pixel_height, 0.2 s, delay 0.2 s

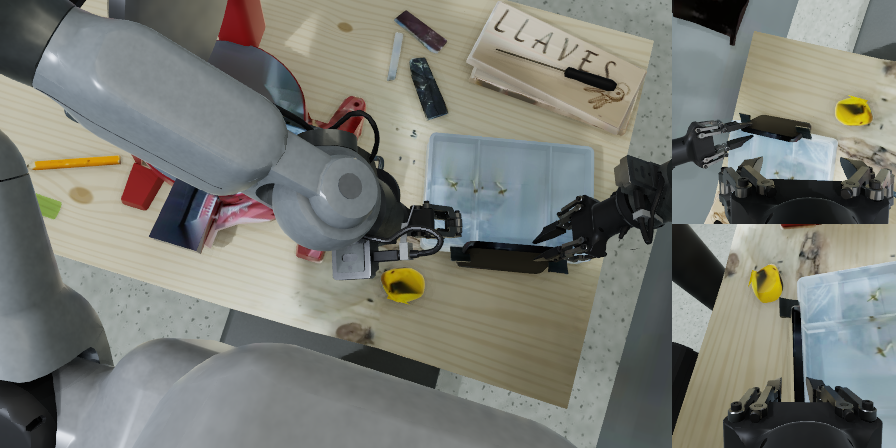R 318 922 146, -44 88 -19, 9 25 96, 30. L 118 776 139, 47 89 0, -89 47 -2, 88. Camera 1020, 0 98 20, 100 0 0

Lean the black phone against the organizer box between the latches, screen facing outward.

R561238136501501500501 L426237244500500500501
